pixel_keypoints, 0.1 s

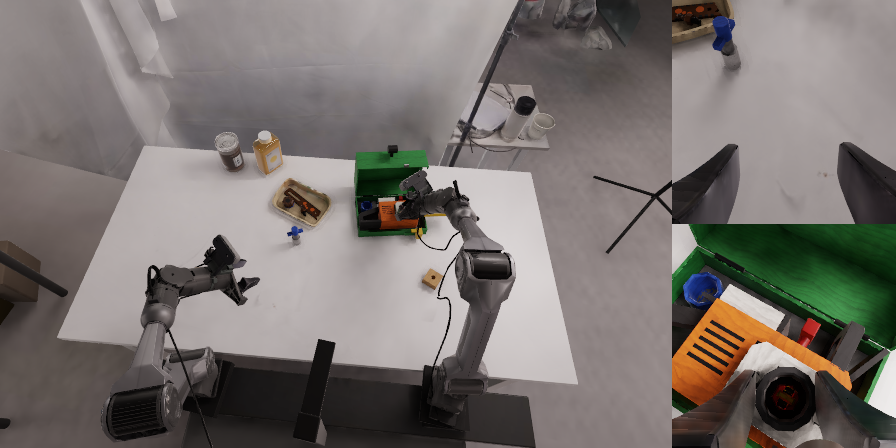R 220 -58 1155, -31 -2 95, 84 -47 27, 34. L -223 123 959, 56 -1 83, 61 68 -40, 55. Camera 1059, 1 -51 -86

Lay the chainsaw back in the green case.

R593471505570475508575471500 L373581500421591499404555502
